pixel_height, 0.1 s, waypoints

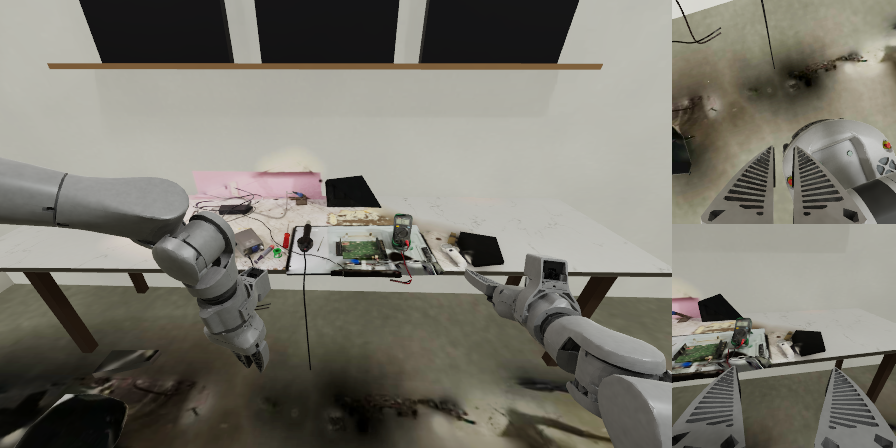R 376 424 486, 19 38 91, 98 0 -20, 119. L -170 540 348, 5 99 13, 94 0 -35, 24. Base. Camera 627, 0 50 87, 100 0 0

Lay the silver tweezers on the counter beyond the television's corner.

R497277203499500500499 L256363086500500500499 B514495502
